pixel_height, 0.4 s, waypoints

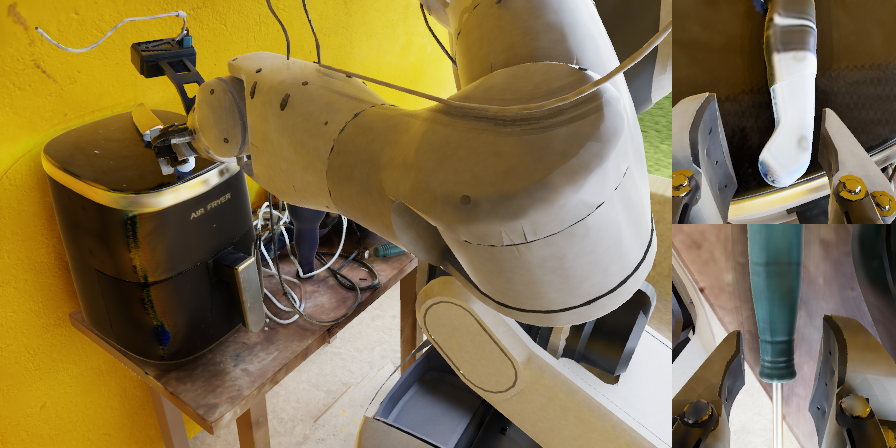R 163 589 917, -61 79 3, -34 -29 90, 32. L -211 288 671, -56 45 70, 78 0 62, 42. Camera 619, 0 52 85, 100 0 0

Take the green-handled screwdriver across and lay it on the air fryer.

R411243016500500500499 L178148330500500500501
